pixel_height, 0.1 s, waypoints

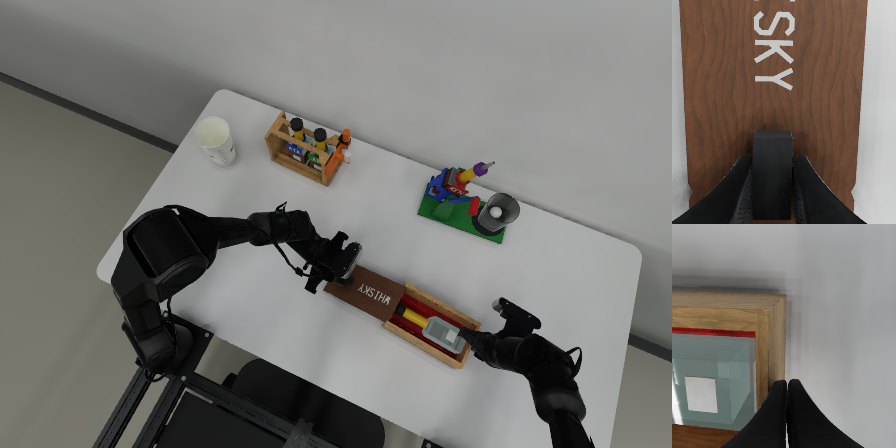R 293 805 25, -9 99 12, 86 14 -48, 0. L 14 841 177, 46 84 -27, -49 -1 -87, 18. Camera 869, 0 94 34, 100 0 0

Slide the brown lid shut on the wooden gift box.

R476348058499501502500 L343277028501501499482
